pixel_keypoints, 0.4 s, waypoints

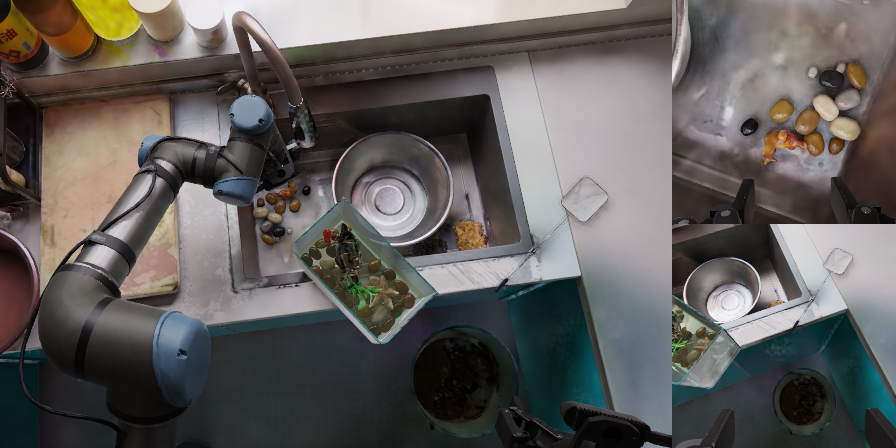R 280 246 764, 11 -23 97, 97 22 -6, 88. L -139 -116 1340, 5 29 96, -87 48 -10, 57. Camera 1216, 0 -25 -97

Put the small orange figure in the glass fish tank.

L448404570439436566466424564
